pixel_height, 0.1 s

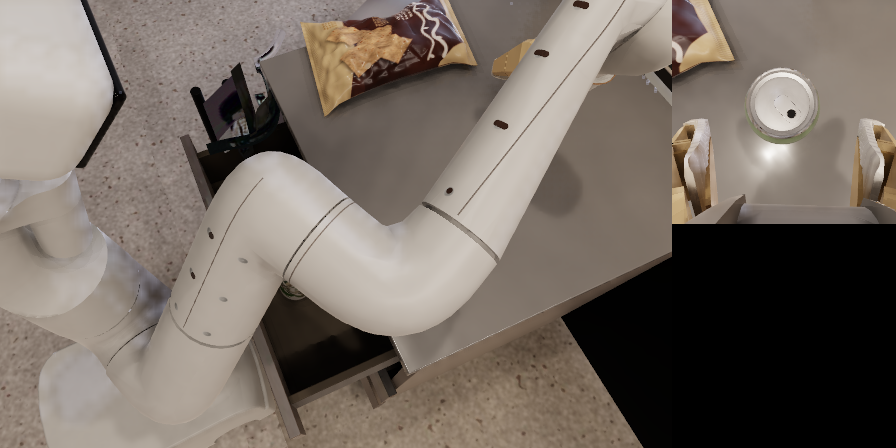R 303 562 496, 8 86 50, 99 0 -16, 113. Camera 684, 0 91 41, 100 0 0

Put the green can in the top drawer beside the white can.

R533077091500500500501
